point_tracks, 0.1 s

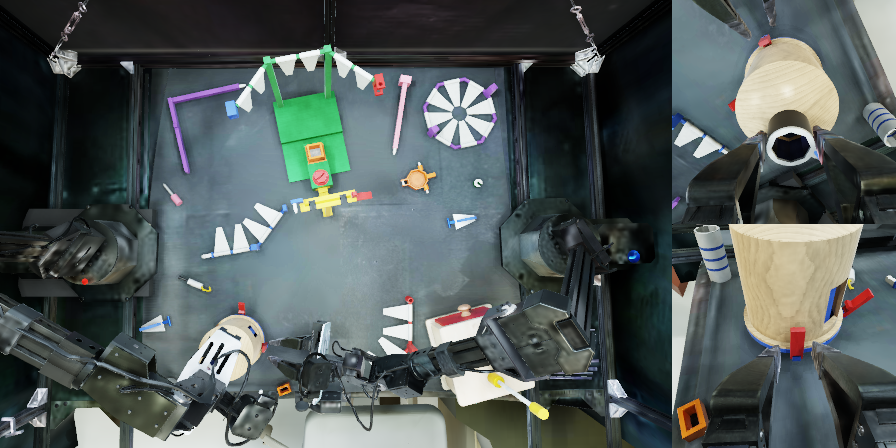R -125 257 782, -96 -11 25, 14 -99 9, 24. L -203 233 668, -2 9 100, -49 86 -9, 36. Camera 857, 2 -9 -100
0: (330.9, 362.9, 0.751)
1: (272.5, 361.9, 0.780)
2: (275.8, 339.9, 0.784)
10: (194.7, 380.1, 0.548)
11: (210.0, 373.3, 0.665)
12: (226.9, 344.3, 0.670)

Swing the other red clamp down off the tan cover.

0: (326.9, 362.0, 0.751)
1: (268.4, 360.9, 0.779)
2: (271.9, 338.6, 0.783)
10: (194.7, 380.2, 0.548)
11: (215.5, 364.0, 0.667)
12: (221.5, 353.6, 0.669)
